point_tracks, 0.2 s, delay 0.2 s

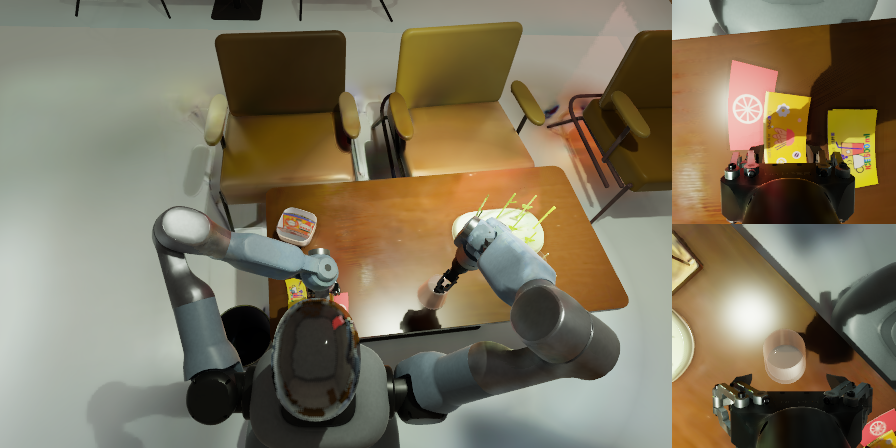R 323 166 1152, -10 44 89, -63 66 -40, 99. L -37 232 1270, 1 36 93, -100 4 0, 57. Camera 1231, 2 -50 -87
0: (459.7, 265.9, 1.045)
1: (454.5, 265.6, 1.176)
2: (433.5, 294.4, 1.128)
10: (323.0, 286.9, 1.158)
11: (313.0, 295.0, 1.270)
12: (336.4, 294.2, 1.270)

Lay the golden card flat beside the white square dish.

0: (459.7, 265.9, 1.045)
1: (454.5, 265.6, 1.176)
2: (433.5, 294.5, 1.128)
10: (322.9, 284.1, 1.142)
11: (314.1, 292.7, 1.254)
12: (335.1, 291.9, 1.254)
